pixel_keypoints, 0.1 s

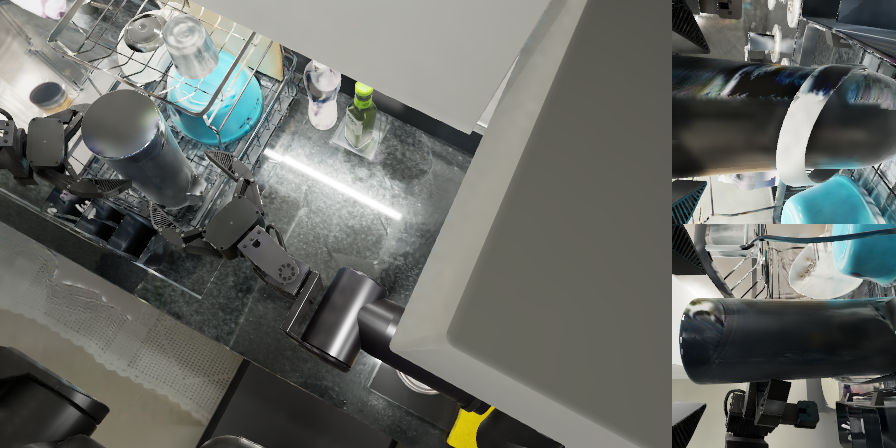R -244 -79 754, -74 -63 23, -67 70 -23, 103. L -324 -118 837, 94 0 35, -8 -97 24, 103. Camera 1012, 0 -25 -97

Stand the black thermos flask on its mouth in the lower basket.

R399504503375388505314471506 L224385503304357496305425507
